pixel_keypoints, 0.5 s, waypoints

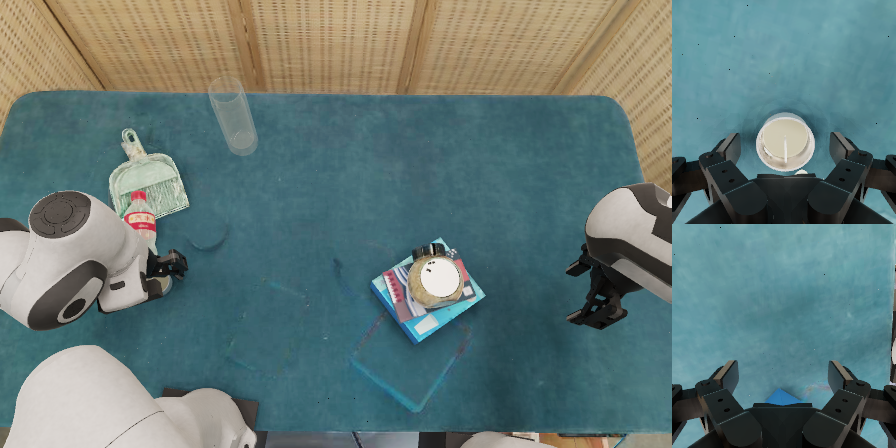R 395 117 760, -21 49 85, -25 81 -53, 80. L -341 108 867, 0 37 93, -95 29 -12, 80. Camera 871, 1 -36 -93

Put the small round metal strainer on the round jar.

R790561500735564501737649498 L296558500309590504334579496
